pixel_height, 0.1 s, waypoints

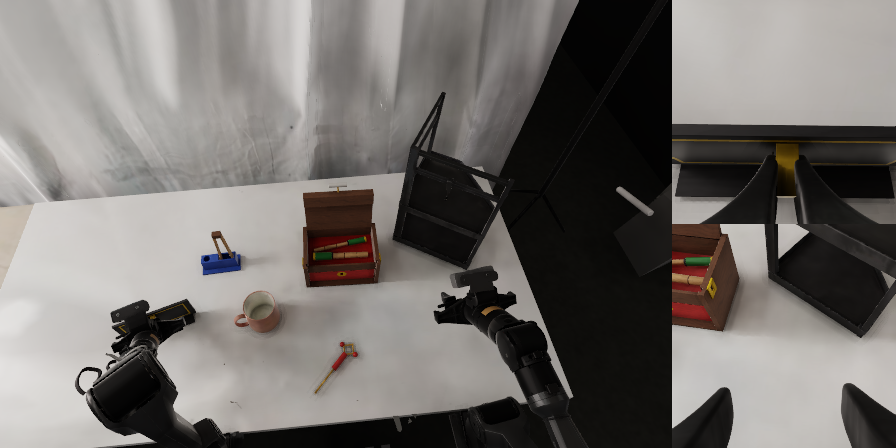R 251 813 374, -16 69 70, 97 -2 24, 63. L -471 993 382, -27 72 64, 92 0 39, 12. Camera 1057, -1 82 57, 100 1 0

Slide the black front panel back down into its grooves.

R460294246500500500501 L152323073500499500488
